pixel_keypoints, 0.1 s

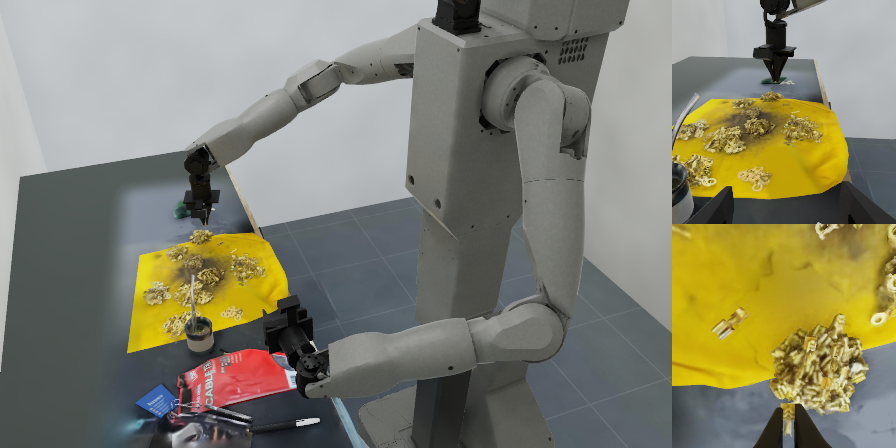R -396 -10 1895, -1 82 58, -100 3 -6, 6. L -133 193 1397, -41 -51 75, 91 -24 33, 53. Base. Camera 1138, 0 -83 -57

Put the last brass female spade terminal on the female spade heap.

R364444503371495503366494504 L460681500455623499427635501 B500500500
